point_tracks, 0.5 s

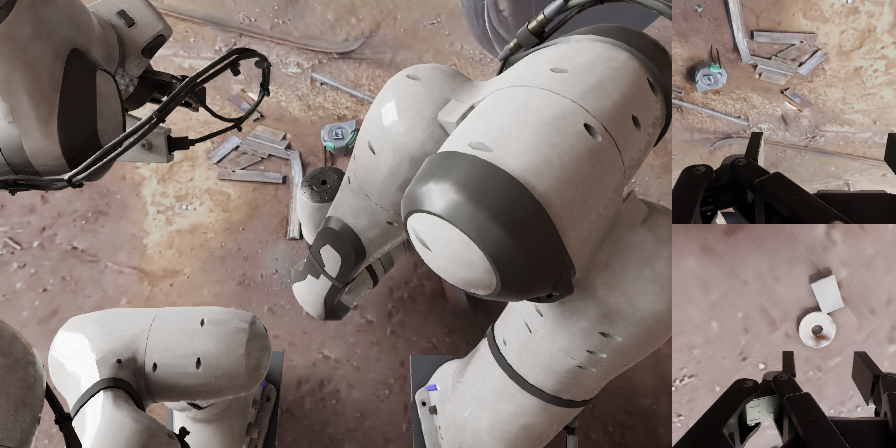R -4 105 965, 4 47 88, -67 67 -33, 48. L -247 -173 684, 4 -2 100, -100 -5 4, 89. Camera 969, -2 -46 -89
0: (331.5, 250.4, 0.859)
1: (345.2, 263.6, 0.976)
2: (322.7, 287.1, 0.954)
10: (124.4, 80.8, 0.564)
11: (128.3, 103.3, 0.686)
12: (202.2, 106.1, 0.682)

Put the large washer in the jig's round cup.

0: (332.1, 253.7, 0.856)
1: (344.9, 265.3, 0.975)
2: (322.6, 289.4, 0.952)
